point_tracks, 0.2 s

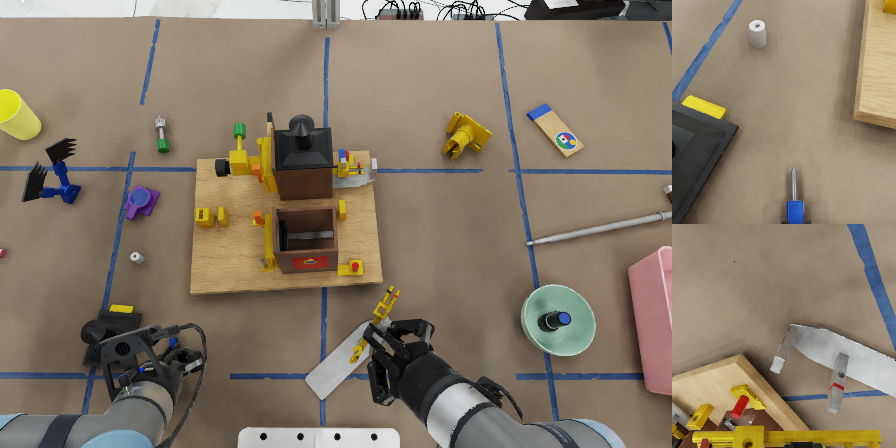R 59 170 659, -45 -28 85, -50 86 1, 16. L -280 222 746, -14 -12 98, 95 -29 10, 11. Camera 796, 1 -35 -94
0: (423.6, 381.3, 0.557)
1: (380.6, 325.1, 0.659)
2: (368.6, 345.4, 0.659)
10: (154.8, 386.6, 0.628)
11: (182.5, 349.7, 0.747)
12: (164.5, 355.6, 0.744)

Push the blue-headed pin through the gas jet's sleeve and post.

0: (400.0, 408.9, 0.557)
1: (356.0, 354.7, 0.658)
2: (346.3, 364.1, 0.654)
10: (154.9, 386.5, 0.628)
11: (179.4, 350.7, 0.747)
12: (167.8, 354.5, 0.745)
